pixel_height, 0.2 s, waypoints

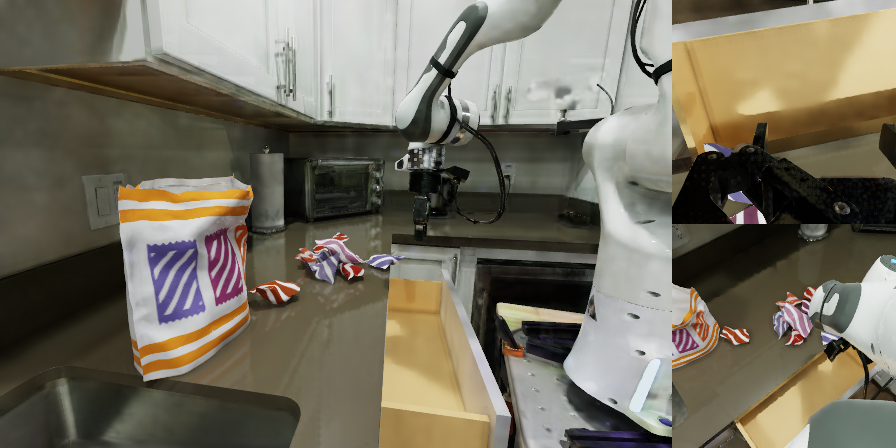R 212 205 788, -4 99 -12, -33 -13 -93, 88. Camera 308, 0 21 98, 100 -1 0

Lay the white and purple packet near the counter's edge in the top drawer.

R412236105501471500501
